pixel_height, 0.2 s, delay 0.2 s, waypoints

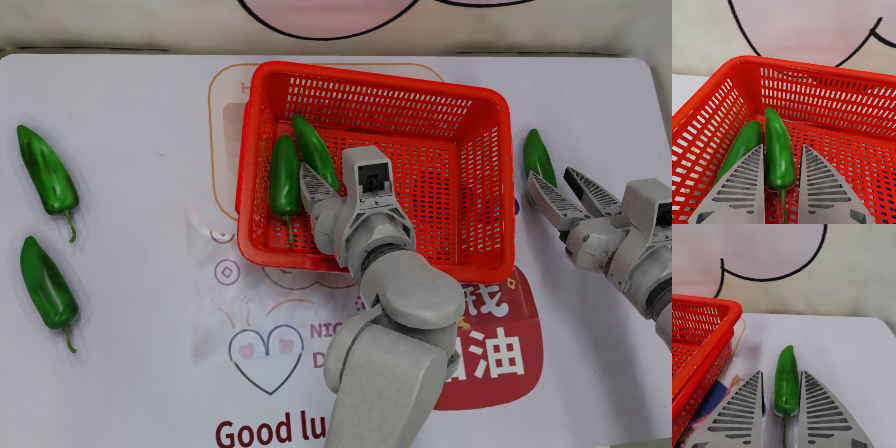R 438 738 279, -13 64 76, 99 1 17, 48. L 123 756 279, -13 73 67, 98 -1 20, 47. Camera 799, 17 95 26, 98 -18 0

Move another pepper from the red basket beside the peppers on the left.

R553180061500500500501 L327169033500501500501
